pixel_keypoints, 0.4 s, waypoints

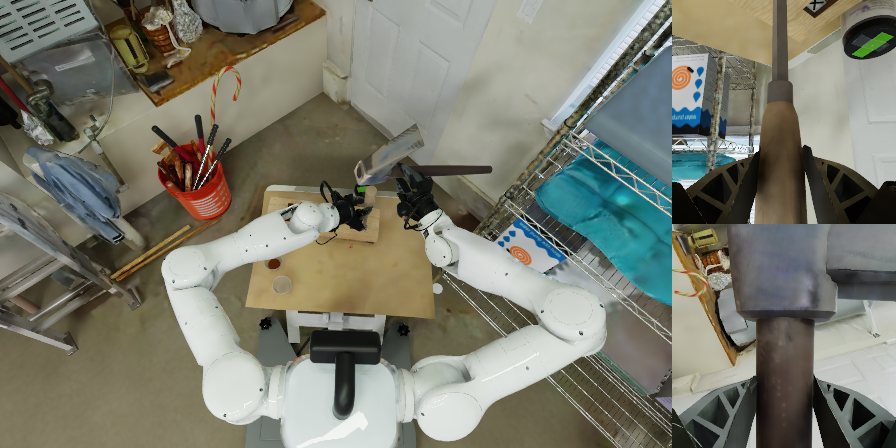R 174 -153 1022, -44 -82 36, 26 -50 -82, 32. L 103 -60 1150, 73 -23 64, -55 -75 36, 30. Camera 1220, 2 -45 -89

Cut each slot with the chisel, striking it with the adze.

R585471513562424501565418527 L504486506530472501533478510
